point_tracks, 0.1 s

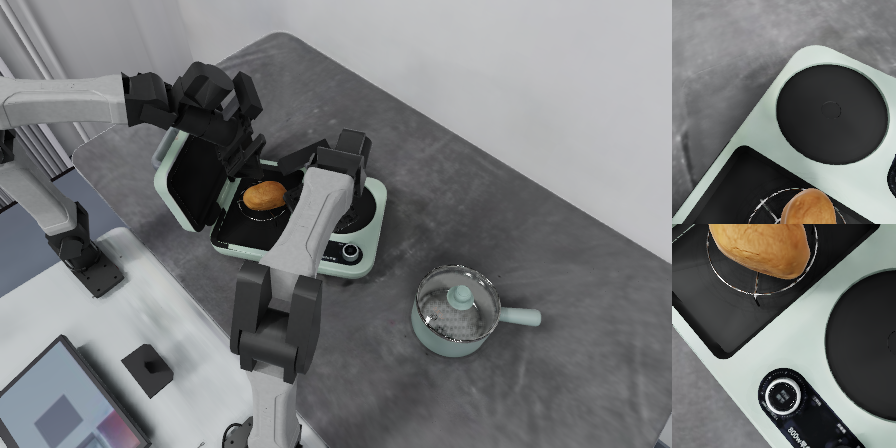R -25 22 910, -31 21 93, 82 -44 37, 55. L -167 -124 962, 67 21 71, 32 78 -54, 70. Camera 918, 0 -56 -83
0: (343.5, 222.3, 0.799)
1: (306.1, 244.4, 0.896)
2: (338.9, 226.8, 0.924)
10: (201.2, 142.8, 0.877)
11: (258.5, 178.8, 0.938)
12: (248.2, 147.0, 0.987)

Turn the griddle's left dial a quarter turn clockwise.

0: (337.6, 217.9, 0.810)
1: (304.9, 244.8, 0.908)
2: (336.3, 224.2, 0.936)
10: (188.2, 121.2, 0.839)
11: (251.5, 156.7, 0.897)
12: (240.3, 124.6, 0.945)
